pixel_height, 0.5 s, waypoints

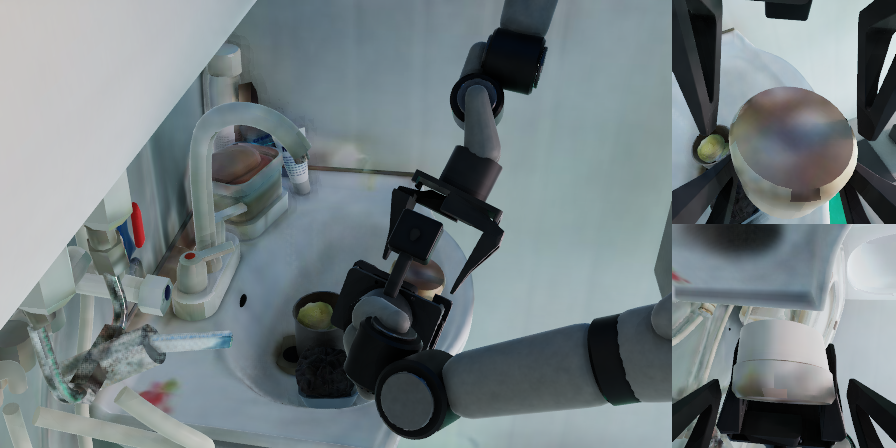R 94 539 735, -46 73 -50, 87 26 -43, 79. L 79 570 720, 34 41 85, 88 18 -44, 61. Camera 830, 0 55 84, 100 0 0

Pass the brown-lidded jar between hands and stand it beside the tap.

R416229300500528500502 L328319234500461492485
